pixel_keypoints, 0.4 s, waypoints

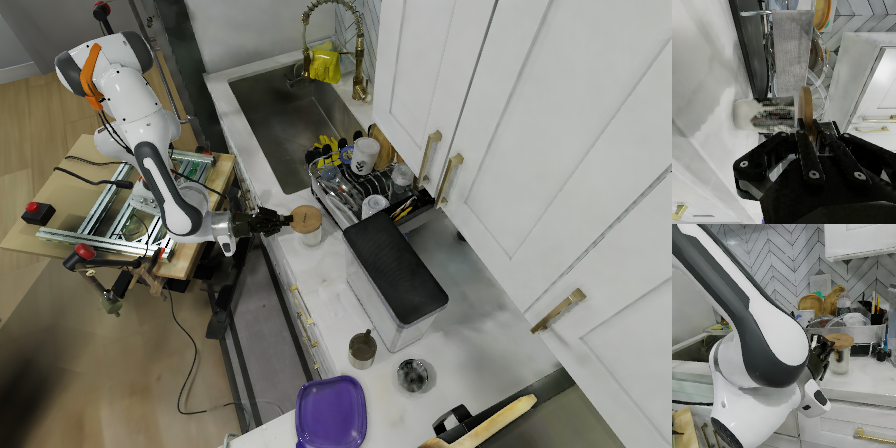R -138 -11 1192, 100 -8 5, 0 -54 -84, 11. Camera 1092, -1 -56 -83

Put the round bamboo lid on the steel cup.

R416503504457500501456494508
